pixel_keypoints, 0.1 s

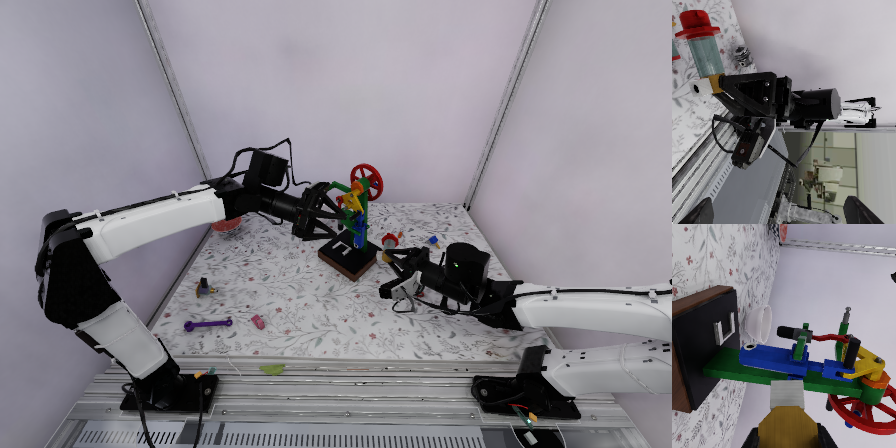R 141 86 623, -68 -28 68, -22 -81 -55, 28. L 0 2 541, 94 34 6, 25 -57 -78, 72. Camera 666, -2 -77 -64

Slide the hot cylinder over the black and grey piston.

R591575450544537407544530425 L451475506507483504495520512
